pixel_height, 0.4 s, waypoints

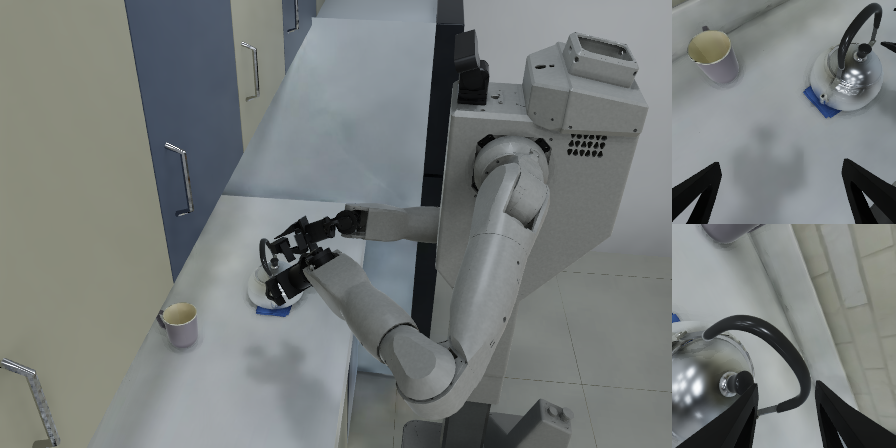R -156 1134 1554, -91 42 3, -36 -82 44, 41. L -133 1077 1300, -50 71 50, 71 0 71, 88. Base. Camera 1325, 0 56 83, 100 0 0

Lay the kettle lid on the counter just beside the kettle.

R286244192468505496502 L283286248500500500502 B500500500
